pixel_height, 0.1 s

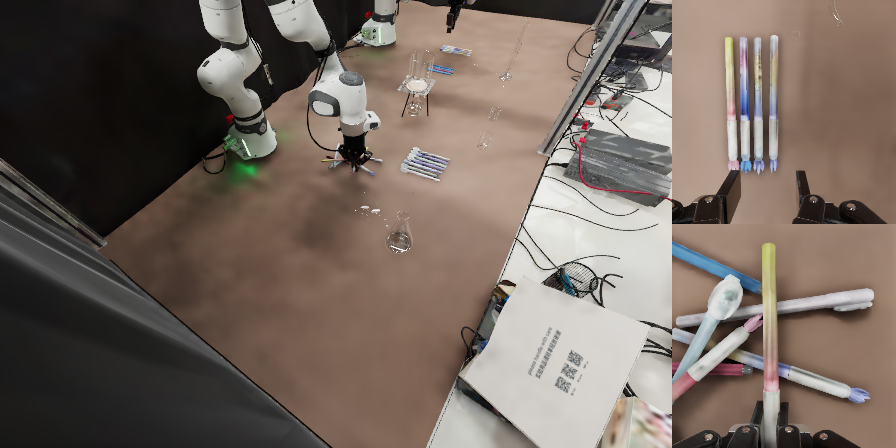R 7 813 854, 0 100 0, 89 0 -45, 11. L 532 722 1728, 0 100 0, -52 0 -85, 44. Camera 840, -7 81 59, 100 8 0

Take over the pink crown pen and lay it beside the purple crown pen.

R354156083501504500489 L451029118500500500501
